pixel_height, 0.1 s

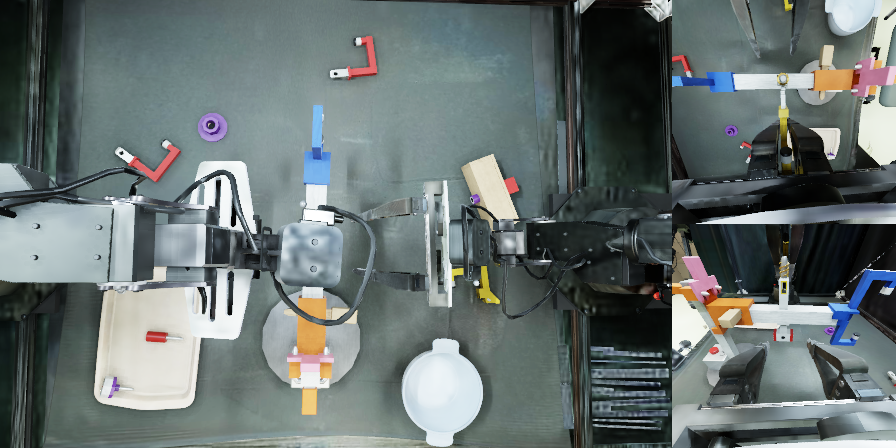R 59 549 10, -98 17 -3, -3 -2 100, 57. L -65 480 4, 26 96 -2, -3 -1 -100, 10. Camera 699, 5 100 7, 100 -5 0

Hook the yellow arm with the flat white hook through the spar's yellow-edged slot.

R361245150500500500501 L256247220500501500490
